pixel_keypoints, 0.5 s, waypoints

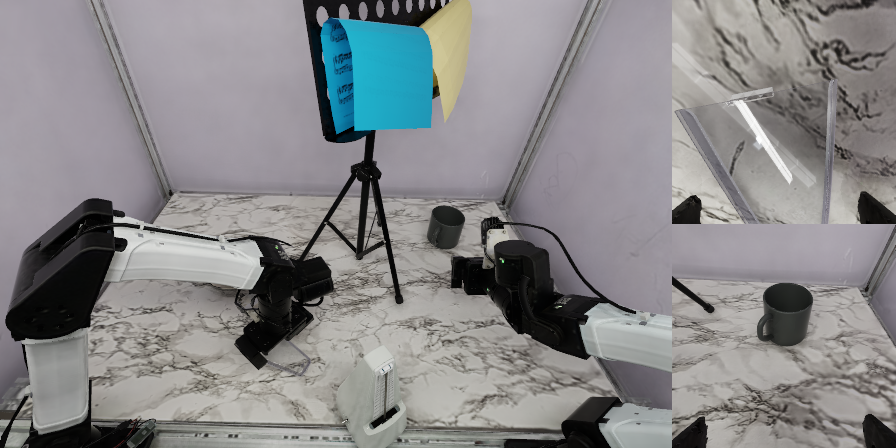R 299 77 682, 3 -30 95, 100 -2 -4, 94. L -120 247 650, -10 74 66, 66 -45 61, 94. Camera 633, 2 -77 -64

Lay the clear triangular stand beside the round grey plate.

R653586410601548432660549423 L439638509461659507419717508
